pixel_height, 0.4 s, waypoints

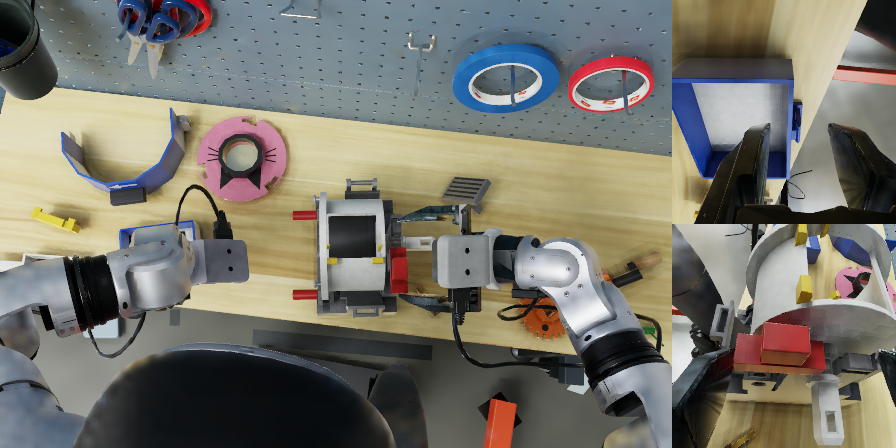R 81 666 119, -84 53 11, -1 -22 97, 81. L -200 751 104, -16 99 -2, 13 0 -99, 35. Camera 811, 0 97 23, 100 0 0

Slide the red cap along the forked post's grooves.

R409248148501500500501 L176281060500500500501
